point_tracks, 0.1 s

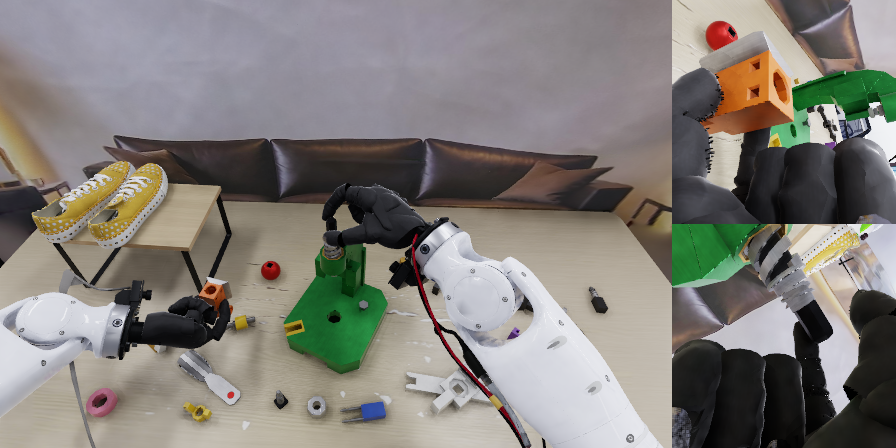R -11 3 558, -96 23 14, 6 69 -73, 30, tips -45 -126 196, -24 -161 196, -42 -128 96, -29 -131 86, -8 -124 83. L -233 148 688, 21 -22 95, 97 16 -17, 29, tips -16 133 201, -11 166 186, -28 134 93, -16 135 89, 2 128 78. Camera 686, -1 -73 -69
0: (406.5, 208.1, 0.541)
1: (328.4, 215.3, 0.576)
2: (329.9, 238.0, 0.540)
3: (-0.045, -0.126, 0.196)
4: (-0.024, -0.161, 0.196)
5: (-0.042, -0.128, 0.096)
6: (-0.029, -0.131, 0.086)
7: (-0.008, -0.124, 0.083)
10: (173.2, 334.7, 0.574)
11: (225.1, 304.7, 0.684)
12: (201.6, 299.7, 0.692)
13: (-0.016, 0.133, 0.201)
14: (-0.011, 0.166, 0.186)
15: (-0.028, 0.134, 0.093)
16: (-0.016, 0.135, 0.089)
17: (0.002, 0.128, 0.078)

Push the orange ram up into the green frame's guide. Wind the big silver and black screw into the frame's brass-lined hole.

0: (403.6, 195.2, 0.546)
1: (327.1, 213.1, 0.578)
2: (333.3, 236.9, 0.540)
3: (-0.044, -0.127, 0.196)
4: (-0.023, -0.160, 0.196)
10: (173.2, 334.9, 0.574)
11: (218.1, 303.3, 0.686)
12: (208.3, 301.2, 0.690)
13: (-0.017, 0.134, 0.200)
